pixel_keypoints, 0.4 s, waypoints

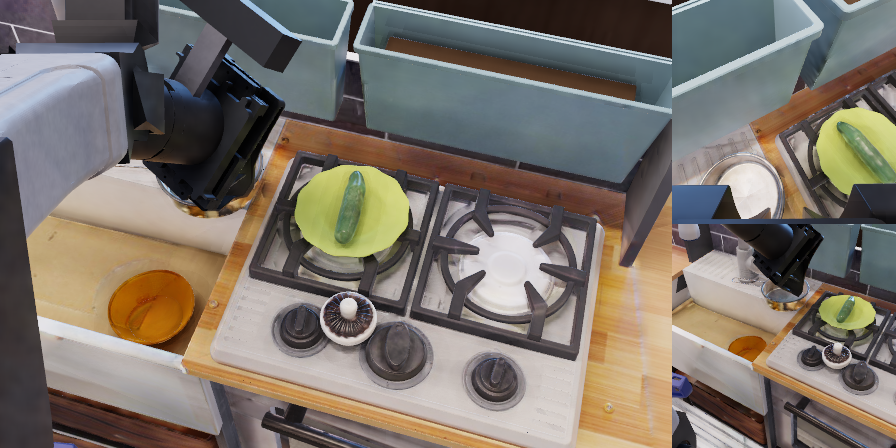R -88 -37 688, 45 -1 89, 71 61 -35, 27. Camera 628, 0 -56 -83

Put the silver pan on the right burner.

R299435527374412522414467520
